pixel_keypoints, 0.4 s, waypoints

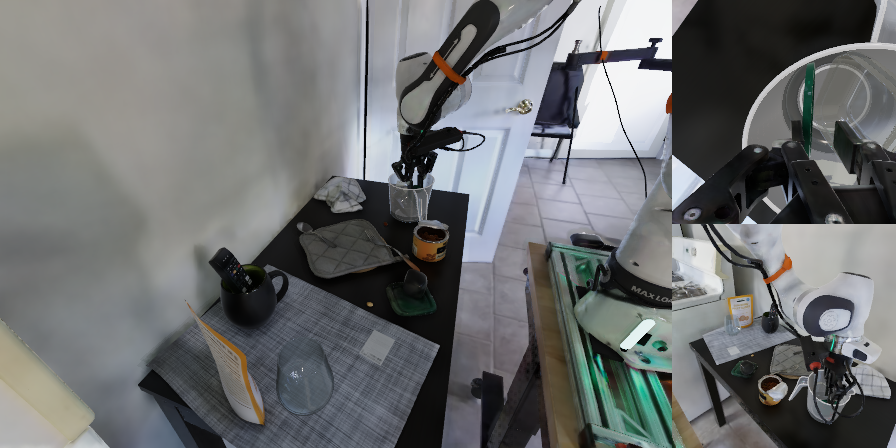R 233 -114 954, 16 80 58, -91 34 -22, 26. Camera 530, -3 -84 -55

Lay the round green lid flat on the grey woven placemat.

R576388499585440501570450499
